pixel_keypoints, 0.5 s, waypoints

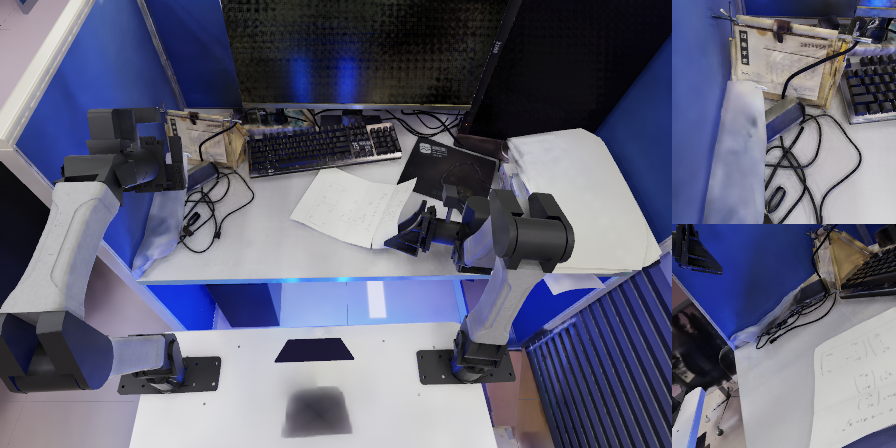R 128 36 920, -97 -19 16, 22 -36 91, 57. L -351 -85 802, -5 -24 97, 100 -4 4, 74. Camera 852, 2 -55 -84

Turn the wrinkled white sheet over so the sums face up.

R605538500552533497555512504 L305453500354437500308440500
